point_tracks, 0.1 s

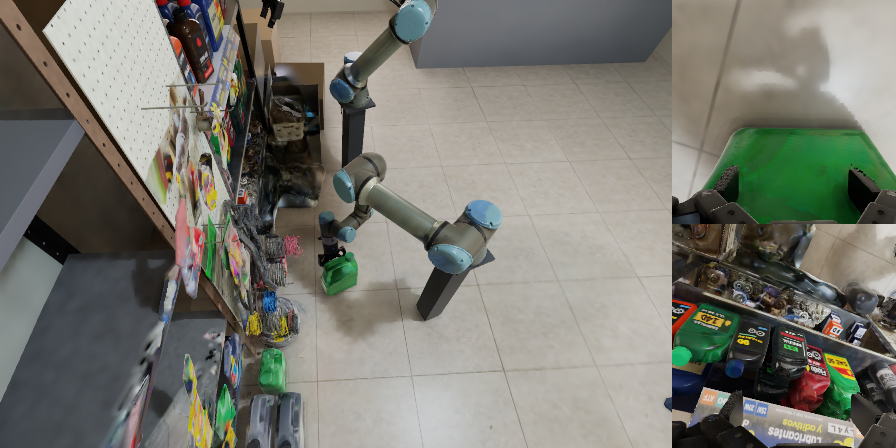R -273 -789 1393, -45 66 60, 41 75 -52, 88. L -11 223 1825, 11 82 56, 91 -31 27, 87. Camera 1128, 0 -57 -82
0: (277.0, -9.8, 1.321)
1: (262.2, 16.5, 1.421)
2: (270.5, 28.9, 1.365)
10: (331.1, 249.1, 1.758)
11: (343.3, 263.8, 1.839)
12: (324.2, 271.0, 1.810)

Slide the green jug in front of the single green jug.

10: (332.6, 252.7, 1.746)
11: (345.1, 267.3, 1.827)
12: (325.8, 274.6, 1.798)
